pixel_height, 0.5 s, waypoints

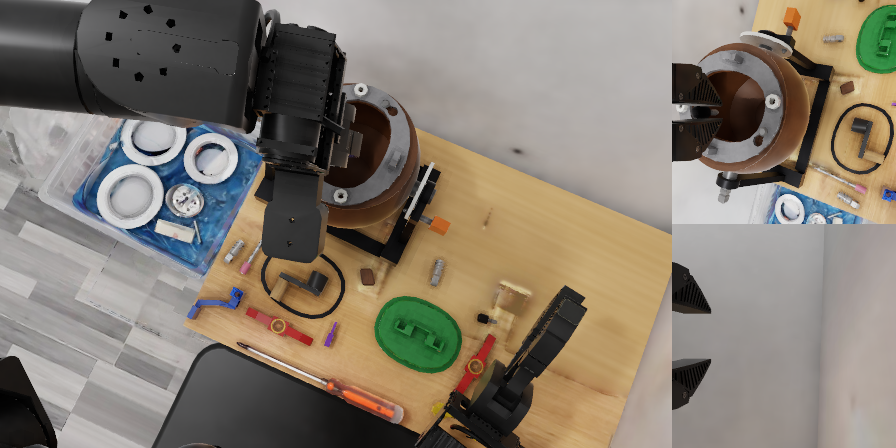R 272 684 64, 46 -50 74, 35 86 36, 44. L -4 625 239, 16 95 28, -97 11 20, 12. Camera 884, 0 97 23, 100 0 0

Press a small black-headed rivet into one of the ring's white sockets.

R571304200500500500501 L347105252515507507488
